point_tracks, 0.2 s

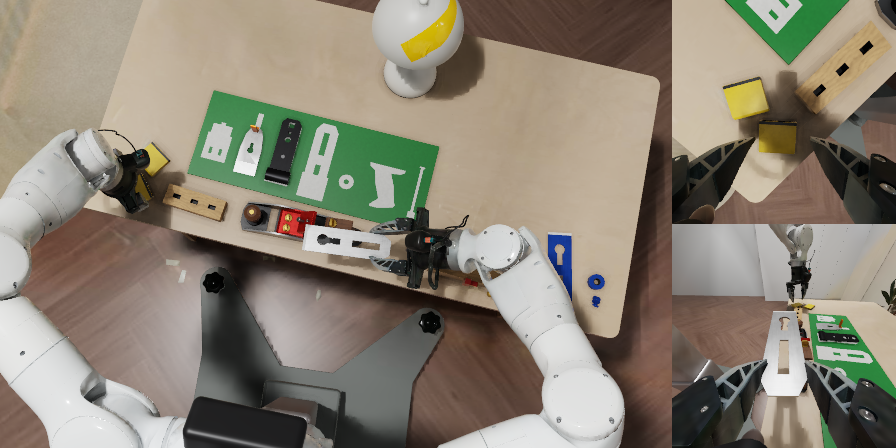R 73 43 1265, -85 -2 53, 14 -97 19, 50. L -426 -76 1413, 8 15 99, 49 86 -17, 68. Camera 1413, -1 -21 -98
0: (433.4, 249.0, 1.202)
1: (372.0, 264.8, 1.258)
2: (376.8, 228.6, 1.272)
10: (110.3, 175.2, 1.294)
11: (143.1, 205.6, 1.405)
12: (124.8, 170.2, 1.420)

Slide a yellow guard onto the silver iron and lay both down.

0: (433.3, 249.1, 1.202)
1: (372.4, 261.8, 1.259)
2: (376.4, 231.7, 1.270)
10: (107.0, 175.1, 1.295)
11: (139.9, 206.1, 1.405)
12: (122.1, 169.8, 1.421)
